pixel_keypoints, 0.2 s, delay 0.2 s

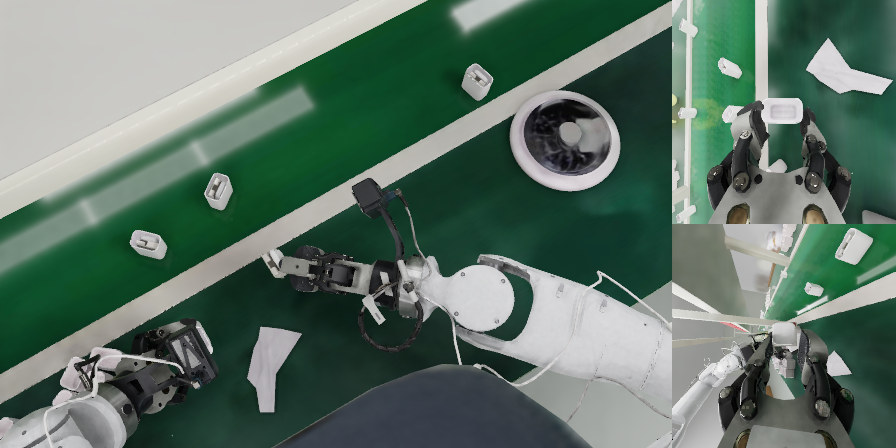R -59 53 908, -95 -16 25, 24 10 97, 35. L -197 163 957, 45 -38 81, 46 87 16, 46. Camera 1035, 0 -32 -95

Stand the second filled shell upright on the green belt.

R536591498443562506451572490 L304737495362661493345618480
